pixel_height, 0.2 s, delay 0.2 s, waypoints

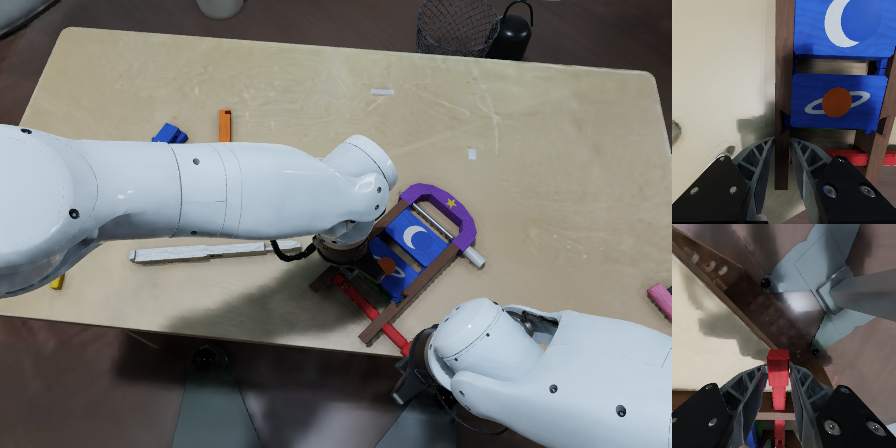R 112 720 122, -15 97 16, -72 1 -70, 22. L 5 720 256, -1 100 1, 72 1 -70, 16. Camera 745, 0 91 41, 100 0 0

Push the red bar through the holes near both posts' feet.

R409349025500500500478 L341267024499500500484
